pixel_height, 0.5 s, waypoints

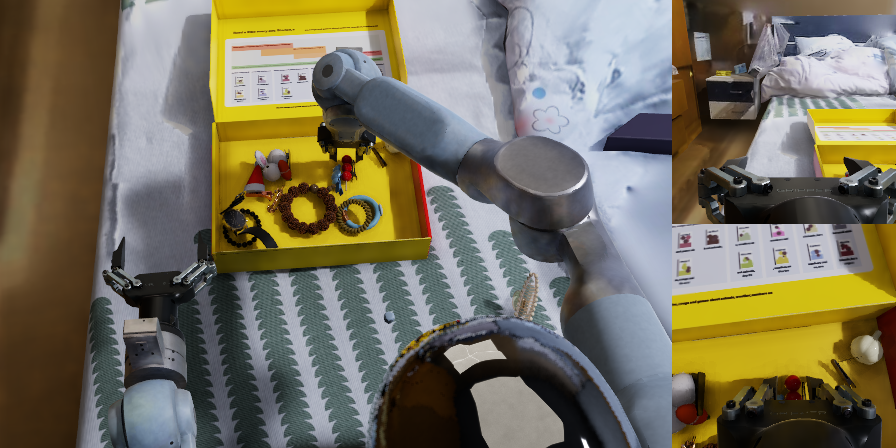R 18 1208 773, 1 98 21, 100 0 -4, 32. L -245 1044 542, -10 24 97, 99 1 10, 103. Camera 1223, 0 88 47, 100 0 0

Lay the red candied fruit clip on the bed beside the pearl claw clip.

R347159015500500500483
